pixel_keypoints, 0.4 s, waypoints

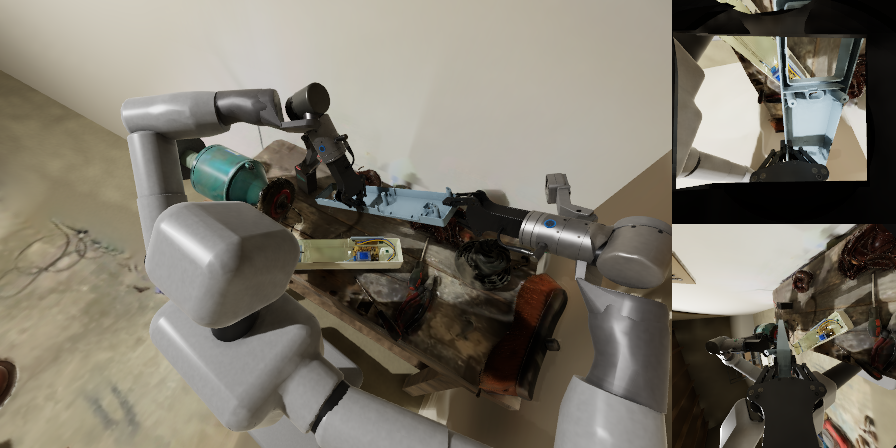R 227 -33 535, -57 -27 78, 39 75 54, 21. L 61 -39 645, 46 77 45, 62 -64 45, 3. Camera 791, 0 -57 -82

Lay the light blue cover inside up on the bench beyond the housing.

R679499500610451480616497518 L502411500527473497523479502
